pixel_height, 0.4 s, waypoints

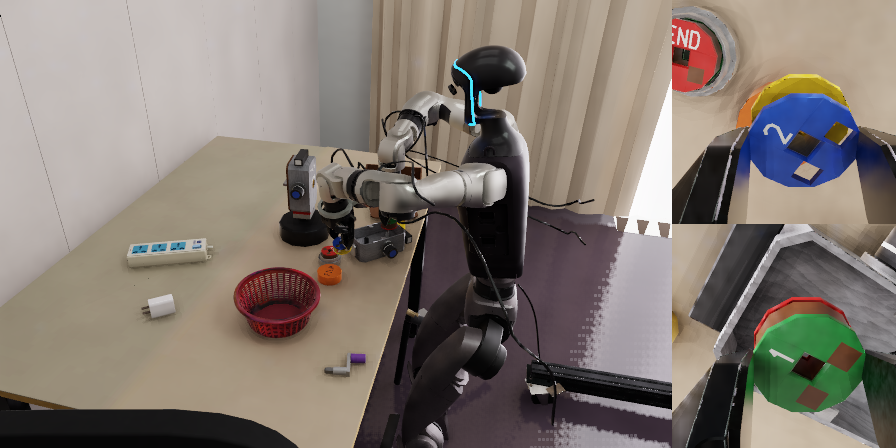R 125 674 1165, 4 100 1, -54 3 -84, 39. L 10 658 1036, 11 98 19, 64 7 -77, 38. Camera 756, 0 51 86, 100 0 0

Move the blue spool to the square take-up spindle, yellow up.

R389219077499500501461 L342241098500500500462
